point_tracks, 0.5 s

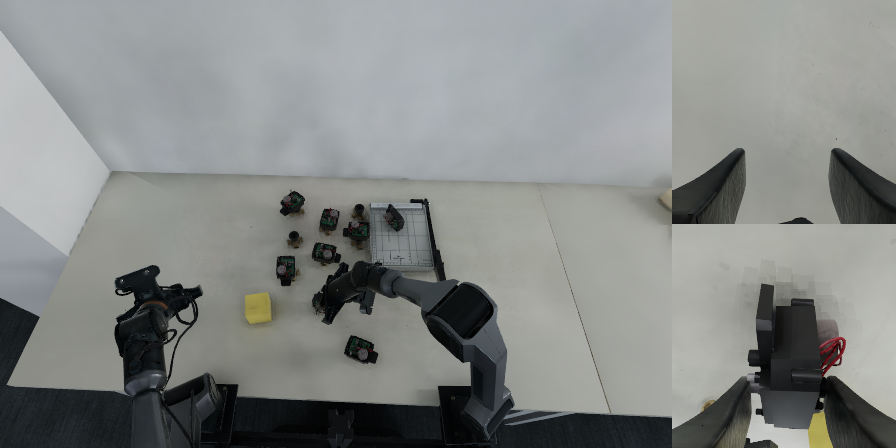R -32 199 970, -48 39 79, -28 78 -56, 39. L -375 159 810, -26 -8 96, 92 -34 22, 45. Camera 937, 0 -54 -84
0: (346.5, 287.4, 0.875)
1: (327.1, 288.9, 0.986)
2: (320.5, 308.9, 0.953)
10: (155.6, 312.4, 0.695)
11: (182.1, 290.0, 0.817)
12: (152.2, 301.2, 0.803)

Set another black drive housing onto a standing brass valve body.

0: (346.0, 286.8, 0.875)
1: (325.9, 289.4, 0.983)
2: (320.3, 305.4, 0.957)
10: (155.7, 312.3, 0.695)
11: (182.2, 290.0, 0.818)
12: (152.2, 301.1, 0.803)
